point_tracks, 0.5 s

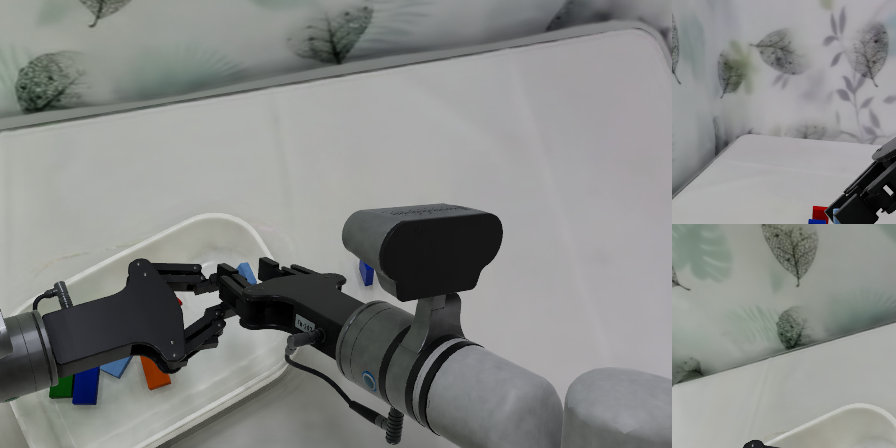R -66 41 661, -63 -26 73, 77 -10 63, 32. L -89 56 676, 87 -24 44, 42 82 -38, 18. Camera 747, 0 -42 -91
0: (351.0, 331.3, 0.574)
1: (222.9, 281.2, 0.644)
2: (278.2, 272.0, 0.677)
10: (72.2, 340.2, 0.623)
11: (232.4, 315.5, 0.669)
12: (214.7, 274.7, 0.683)

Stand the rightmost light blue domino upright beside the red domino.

0: (349.2, 329.8, 0.574)
1: (237.4, 277.2, 0.654)
2: (261.7, 273.1, 0.669)
10: (72.3, 340.3, 0.623)
11: (231.6, 313.2, 0.669)
12: (215.8, 276.9, 0.682)
